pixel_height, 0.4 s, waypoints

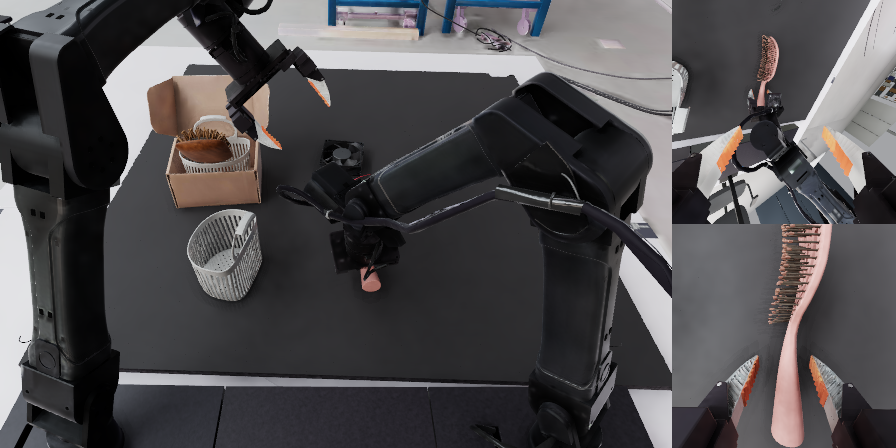R 59 592 513, 7 90 43, 98 -14 14, 57. L -50 345 569, 61 79 0, 75 -58 32, 90. Camera 627, 1 70 71, 100 -2 0

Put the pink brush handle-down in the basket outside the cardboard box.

R365262031500500500458 L297118282500500500501
